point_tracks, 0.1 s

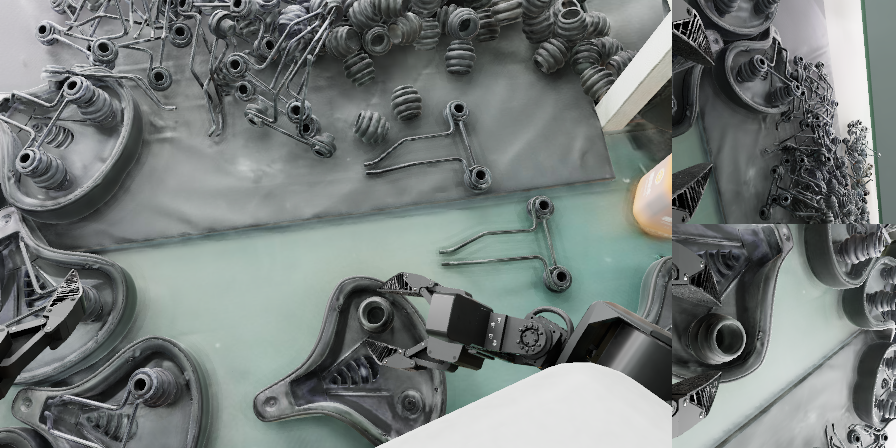R 54 125 835, -70 -4 72, 26 -94 21, 66. L -333 43 676, 8 -60 80, 99 11 -2, 92. Camera 908, 0 -32 -95
0: (448.2, 329.3, 0.749)
1: (367.5, 346.2, 0.826)
2: (383.0, 285.2, 0.844)
10: (-24.6, 345.3, 0.580)
11: (85.3, 268.8, 0.675)
12: (-14.8, 257.8, 0.677)

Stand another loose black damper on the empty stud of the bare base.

0: (453.0, 330.0, 0.740)
1: (371.0, 347.2, 0.817)
2: (386.6, 285.1, 0.835)
